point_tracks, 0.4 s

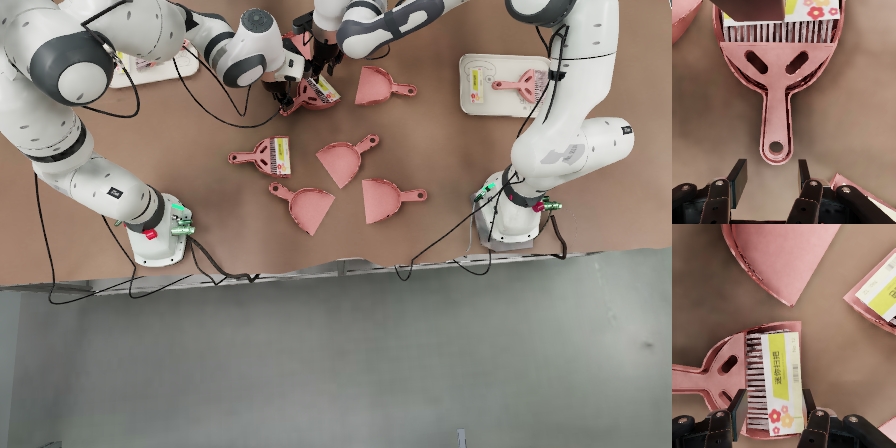R -41 -465 1225, -11 31 94, 79 -54 27, 51. L -169 -374 1199, 1 21 98, 59 79 -17, 48. Camera 1161, -1 -22 -98
0: (326.2, 47.6, 1.111)
1: (313.8, 80.7, 1.215)
2: (331.8, 70.8, 1.234)
10: (274.7, 80.1, 1.082)
11: (287.4, 110.5, 1.193)
12: (274.9, 94.2, 1.205)

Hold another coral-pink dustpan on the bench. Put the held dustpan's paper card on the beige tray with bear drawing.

0: (328.0, 54.8, 1.139)
1: (316.1, 87.2, 1.243)
2: (333.0, 76.5, 1.263)
10: (276.7, 86.9, 1.116)
11: (289.0, 116.0, 1.227)
12: (276.7, 100.2, 1.240)
